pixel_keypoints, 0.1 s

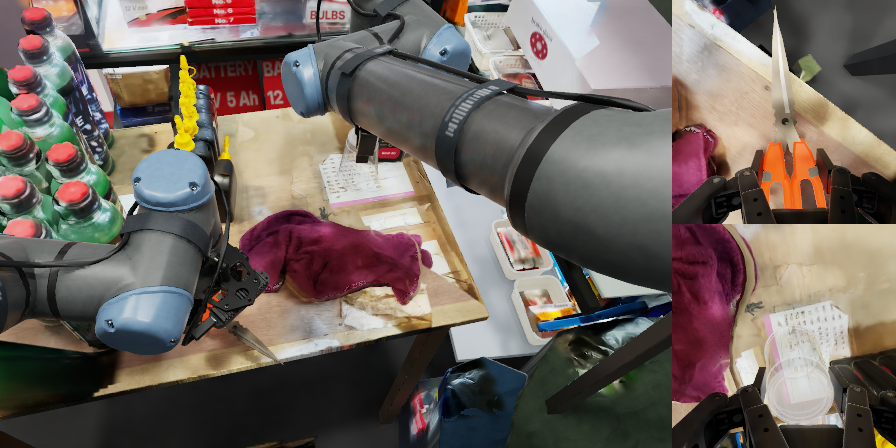R 44 -139 873, -6 57 82, -2 -82 57, 60. L -183 133 746, -6 58 81, -65 60 -47, 53. Camera 752, 6 -58 -81

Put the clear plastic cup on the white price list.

R536304494529411493527358496 L366572500371642513387620487
